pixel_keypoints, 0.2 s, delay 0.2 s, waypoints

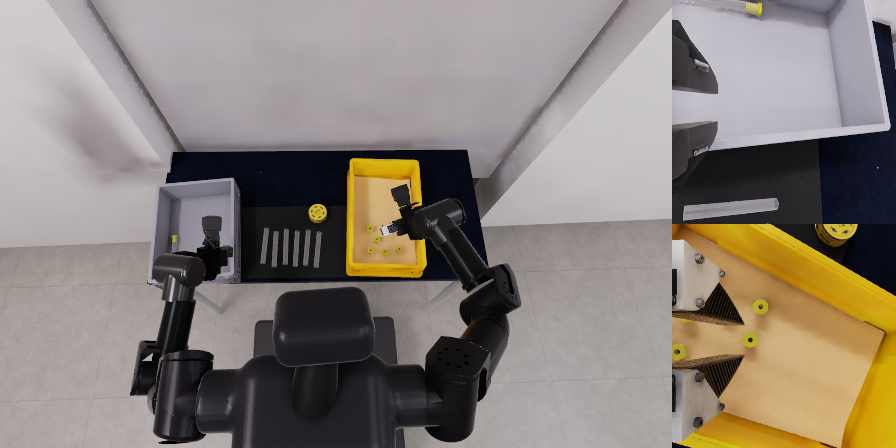R 199 11 1393, -15 5 99, 93 -34 16, 35. L -402 80 1291, -20 -15 97, 98 2 21, 25. Camera 1385, 1 -39 -92

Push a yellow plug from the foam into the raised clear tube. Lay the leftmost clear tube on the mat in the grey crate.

R563502500546509499561499500 L413557547426546541416546548
